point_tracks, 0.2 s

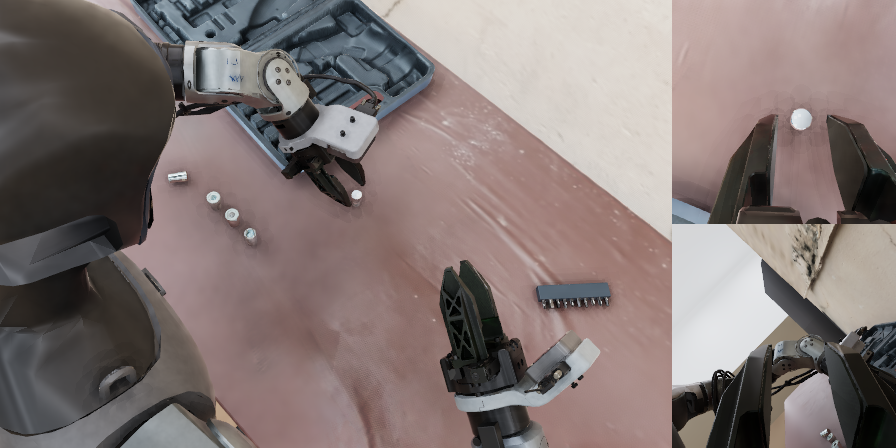R 103 45 552, -27 -96 4, 51 -11 86, 27. L 18 -41 781, 53 65 54, -53 75 -39, 28. Camera 710, 0 -45 -89
0: (498.1, 415.5, 0.548)
1: (448.4, 282.1, 0.532)
2: (467.9, 272.1, 0.572)
10: (293.8, 114.7, 0.717)
11: (340.6, 204.4, 0.772)
12: (361.3, 175.1, 0.790)

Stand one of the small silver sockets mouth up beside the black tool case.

0: (498.4, 415.5, 0.548)
1: (448.4, 282.2, 0.532)
2: (468.1, 272.0, 0.572)
10: (296.7, 121.1, 0.725)
11: (342.7, 209.0, 0.781)
12: (363.0, 179.5, 0.800)
